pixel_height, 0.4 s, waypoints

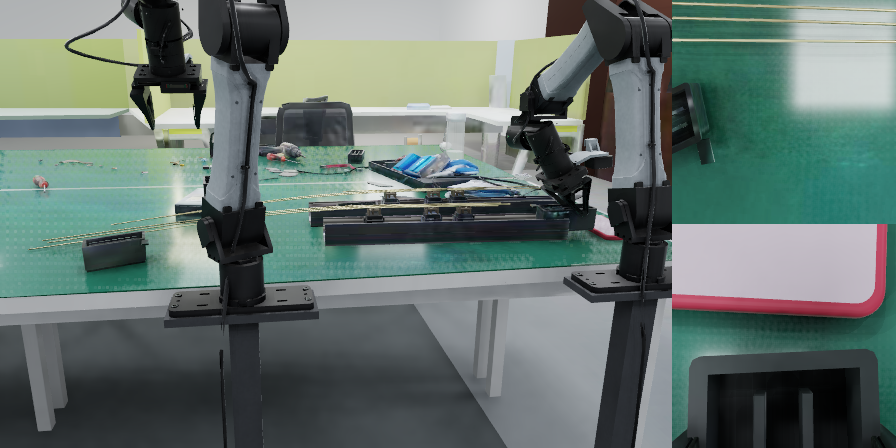R 500 282 1140, 51 86 5, 12 -2 -99, 46. L -276 91 978, -4 94 33, 99 -1 14, 72. Camera 344, 0 27 96, 100 0 0

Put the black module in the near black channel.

R575209057501503501455 L175121253500500500501
